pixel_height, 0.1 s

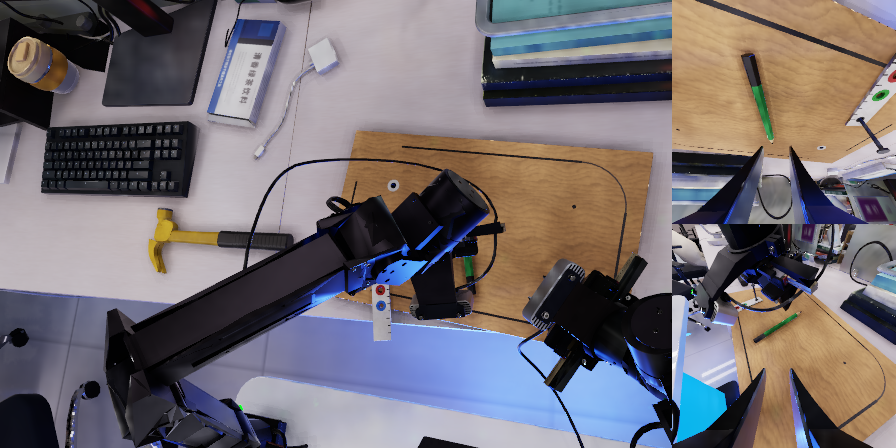R -80 752 101, -70 46 55, 61 -2 79, 27. L -198 757 194, -1 94 34, -100 0 -2, 29. Camera 830, -41 88 25, 91 42 0

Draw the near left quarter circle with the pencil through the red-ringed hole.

R559298072498498500501 L460229045500497500499
